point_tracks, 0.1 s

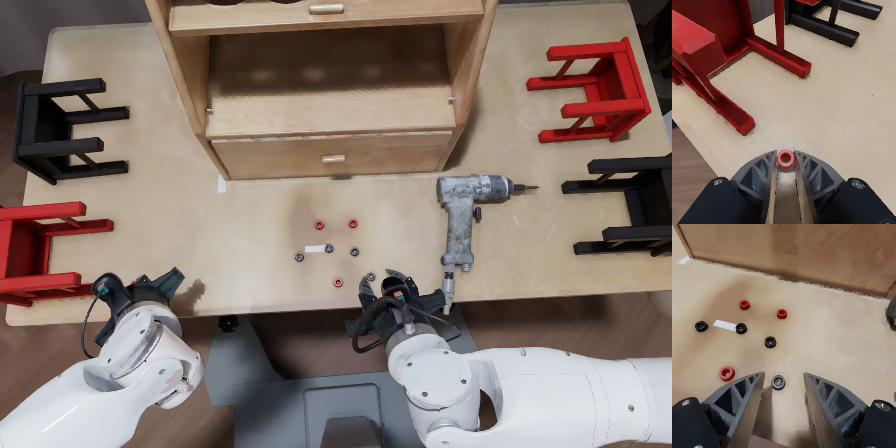R 67 86 741, -23 -45 86, 94 -33 9, 34. L -326 104 741, -46 -23 86, 71 -67 20, 14. Camera 771, -1 -29 -96
0: (403.7, 323.5, 0.638)
1: (361.5, 282.1, 0.739)
2: (392.4, 271.0, 0.743)
10: (143.5, 317.9, 0.638)
11: (144.6, 280.4, 0.744)
12: (127.8, 295.0, 0.737)

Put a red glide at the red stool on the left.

0: (401.4, 325.3, 0.640)
1: (360.0, 283.6, 0.741)
2: (390.1, 272.9, 0.746)
10: (140.6, 316.7, 0.640)
11: (138.0, 282.9, 0.744)
12: (128.2, 291.6, 0.740)
